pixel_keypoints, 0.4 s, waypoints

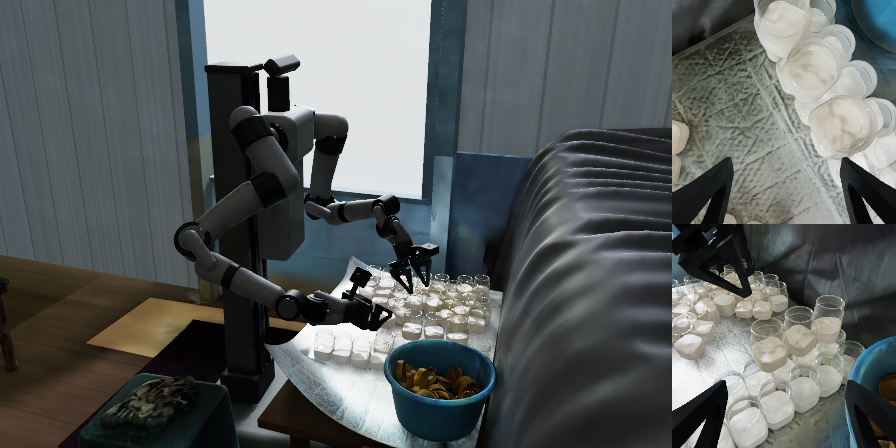R 109 217 1580, 74 4 67, 64 26 -72, 74. L 234 178 1759, 34 94 -5, -73 23 -65, 68. Base. Camera 978, 0 -94 -34

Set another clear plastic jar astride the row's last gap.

R508630500531618498554636502 L580528569584591571601575574 B500500500
